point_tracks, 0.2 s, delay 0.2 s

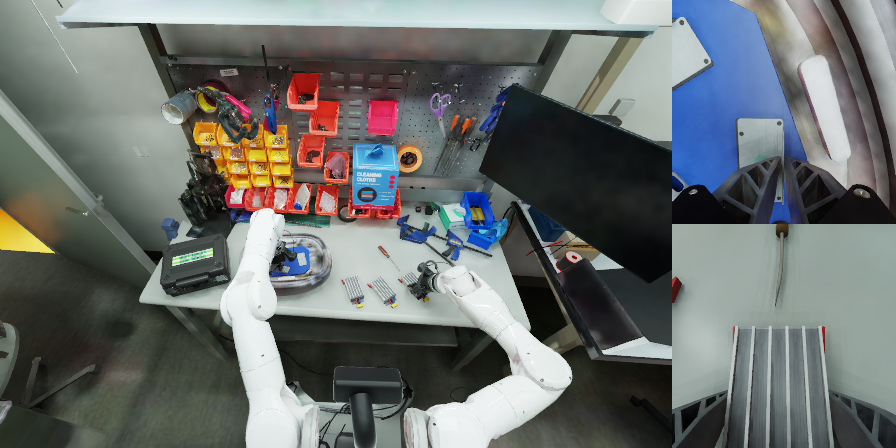R 330 254 1235, -30 19 93, 85 -40 35, 57. L -231 187 1197, 0 67 75, -24 72 -65, 2. Camera 1112, 0 -66 -75
0: (431.4, 284.3, 1.123)
1: (407.3, 288.6, 1.222)
2: (421.0, 279.9, 1.249)
10: (275.1, 252.4, 1.107)
11: (278.7, 272.0, 1.190)
12: (280.6, 267.6, 1.204)

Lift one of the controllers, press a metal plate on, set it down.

0: (432.4, 282.8, 1.114)
1: (411.8, 284.8, 1.220)
2: (418.1, 280.9, 1.232)
10: (274.0, 249.2, 1.089)
11: (277.8, 269.1, 1.172)
12: (279.7, 265.0, 1.185)
